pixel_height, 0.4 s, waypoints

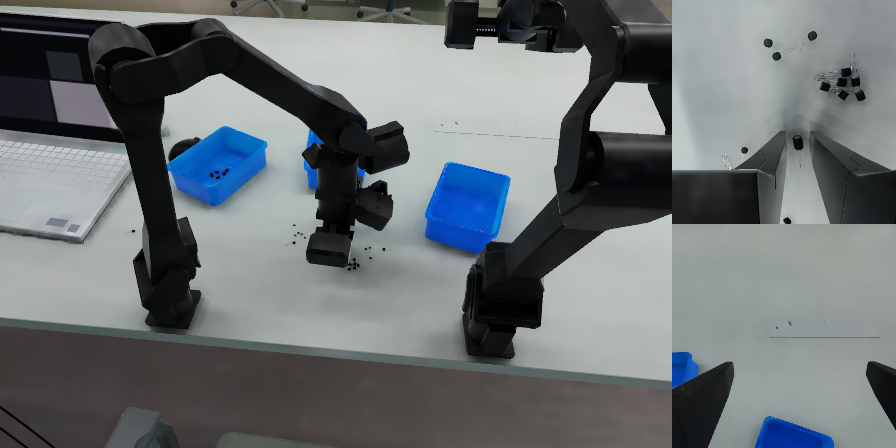R 256 275 670, 9 65 75, 99 -1 -10, 86. L 4 543 487, 0 100 1, -16 1 -99, 15. Camera 557, 1 71 70, 100 -1 0

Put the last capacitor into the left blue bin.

R499044281500500500501 L336247012500500500485
